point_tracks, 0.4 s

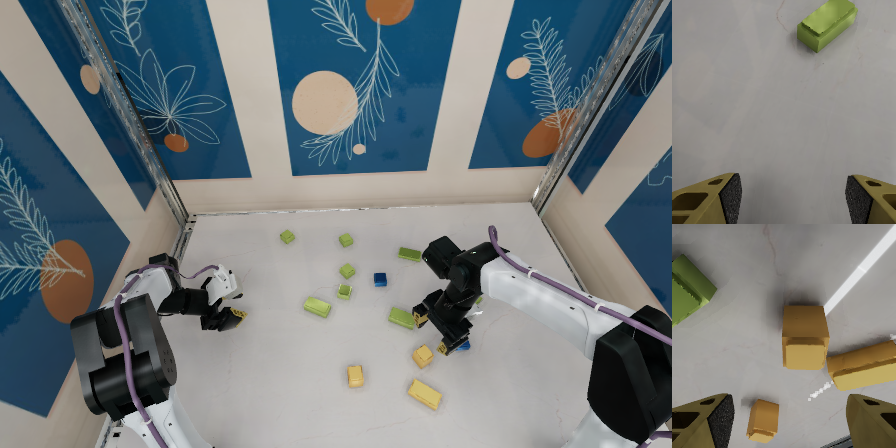R 205 241 749, -22 74 63, 53 63 -56, 56. L -231 196 834, 71 23 67, 37 69 -63, 54. Camera 814, -3 -68 -74
0: (454.9, 302.4, 0.673)
1: (419.0, 321.8, 0.770)
2: (443.0, 350.3, 0.728)
10: (190.6, 301.8, 0.754)
11: (243.1, 318.8, 0.811)
12: (237.0, 293.1, 0.857)

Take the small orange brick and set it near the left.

0: (454.8, 302.4, 0.673)
1: (419.0, 321.8, 0.770)
2: (443.0, 350.3, 0.728)
10: (189.8, 300.3, 0.748)
11: (244.1, 316.6, 0.801)
12: (238.1, 290.4, 0.849)
